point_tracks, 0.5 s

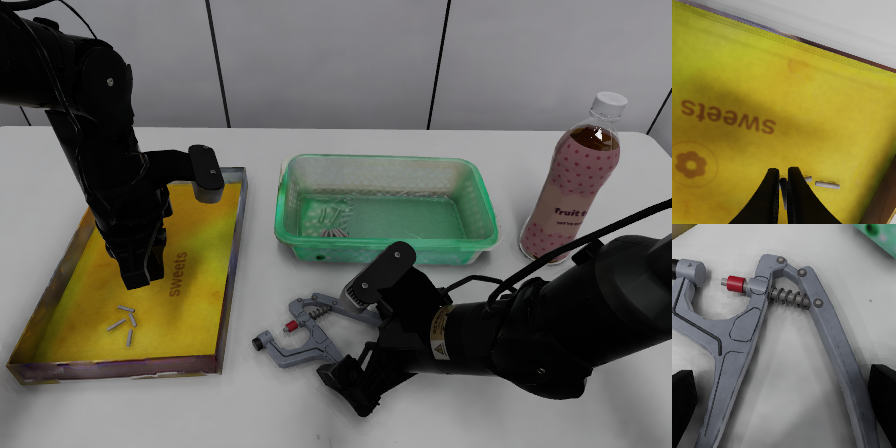R 26 127 493, -55 22 81, 64 -51 58, 98. L -201 47 497, -1 73 68, 35 64 -68, 3. Camera 445, 1 -73 -68
0: (441.7, 338.9, 0.396)
1: (324.7, 379.8, 0.459)
2: (390.9, 307.5, 0.527)
10: (116.3, 179.1, 0.415)
11: (152.2, 274.9, 0.489)
12: (150.6, 259.9, 0.505)

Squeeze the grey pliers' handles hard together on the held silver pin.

0: (441.3, 338.6, 0.396)
1: (324.0, 379.9, 0.459)
2: (391.1, 307.0, 0.527)
10: (155.9, 182.8, 0.417)
11: (188.8, 275.4, 0.493)
12: (179.0, 265.5, 0.503)
